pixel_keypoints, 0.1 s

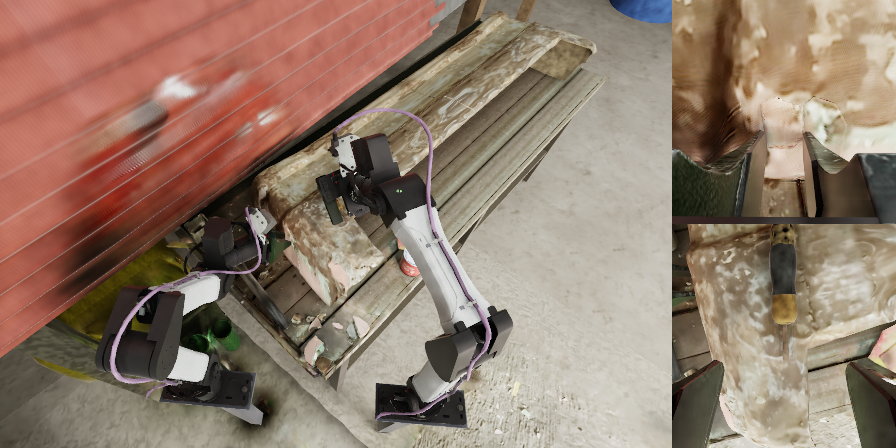R 26 -48 816, -37 -14 92, 86 -42 29, 86. L -135 39 962, 77 -37 52, 61 67 -43, 26. Camera 965, 3 -54 -84

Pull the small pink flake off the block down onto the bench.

R537476500490483499532453501 L402555491446530498442522486
